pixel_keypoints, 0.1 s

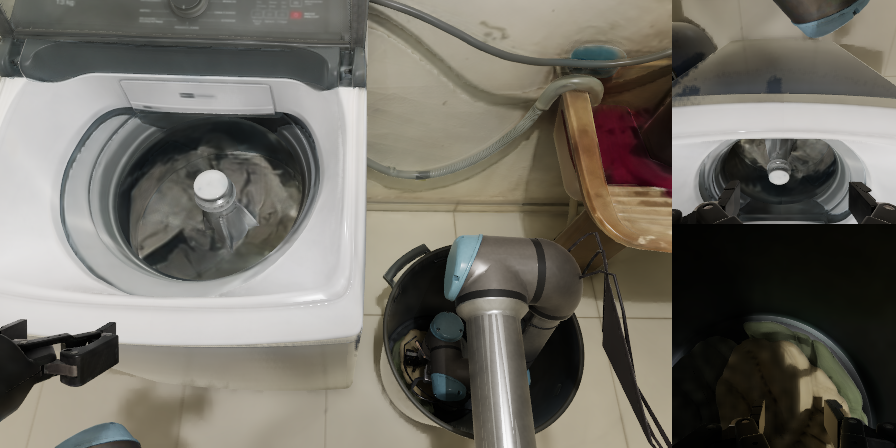R 258 428 1382, -4 59 81, -97 -22 12, 52. L -278 111 493, 1 -8 100, -100 -3 1, 88. Camera 1575, 0 -41 -91

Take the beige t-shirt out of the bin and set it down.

R595700520600728519573716519 L151727500
